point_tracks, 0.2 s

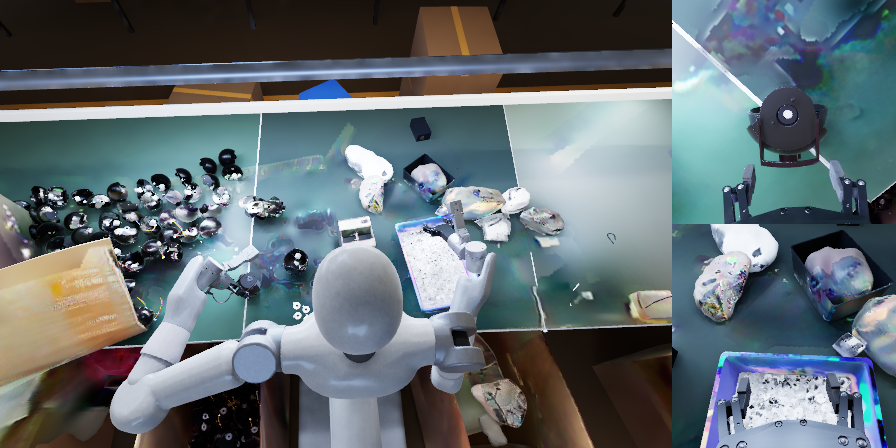R 369 -3 1245, -22 -42 88, 96 -26 11, 71. L -353 227 1213, 9 32 94, 75 60 -28, 71. Camera 1288, -1 -47 -89
0: (452.6, 238.0, 1.139)
1: (424.3, 226.5, 1.240)
2: (446.9, 220.1, 1.250)
10: (224.7, 281.9, 1.100)
11: (246.6, 295.4, 1.201)
12: (229.8, 279.0, 1.226)

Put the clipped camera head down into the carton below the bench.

10: (225.6, 282.1, 1.109)
11: (247.3, 295.4, 1.210)
12: (230.5, 279.1, 1.235)
